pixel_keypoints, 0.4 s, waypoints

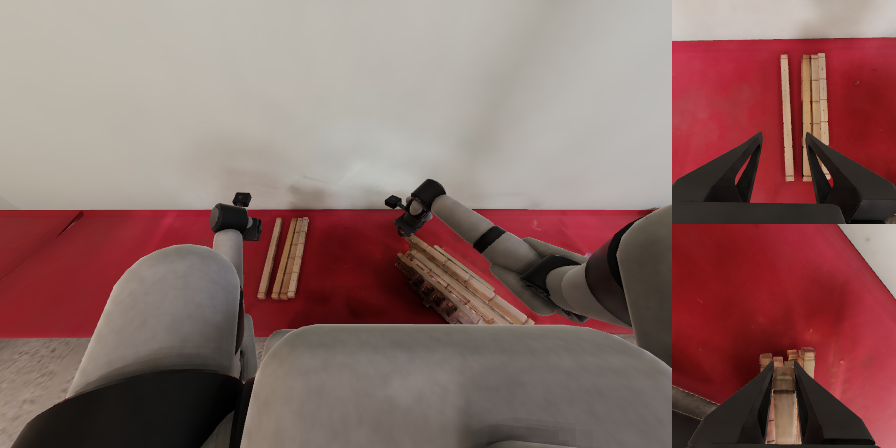R 244 28 732, -4 47 88, 78 -53 32, 24. L -284 27 680, 1 16 99, 100 3 -1, 53. Base. Camera 717, 0 -70 -72

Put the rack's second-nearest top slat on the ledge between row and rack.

R559505443544536442546529439 L399504500428512500405511500 B500500500
